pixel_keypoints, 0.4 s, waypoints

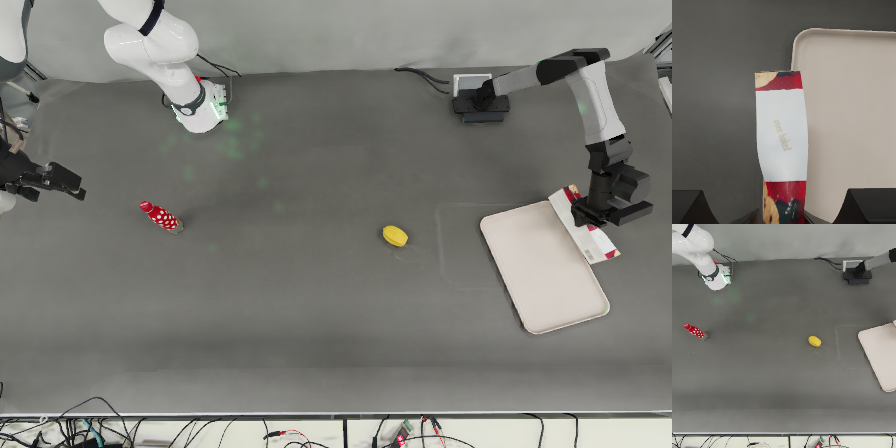R 732 -8 1003, 30 77 56, -93 37 -2, 31. Camera 1064, -4 -33 -94

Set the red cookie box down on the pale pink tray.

R736487483739534477724541479
